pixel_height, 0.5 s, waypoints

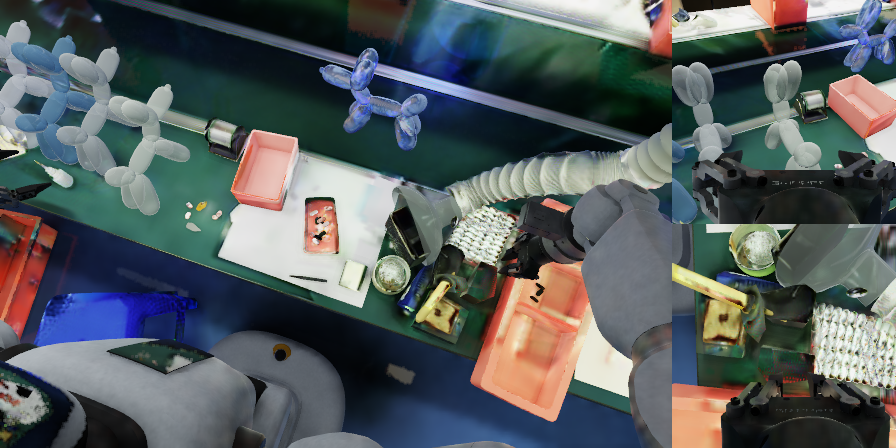R 337 798 192, -12 99 3, 35 1 94, 26. L -576 691 359, 52 60 61, 76 2 -65, 102. Camera 966, 0 94 33, 100 0 0

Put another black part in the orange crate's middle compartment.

R404239169501449502499 L035167275500500500501
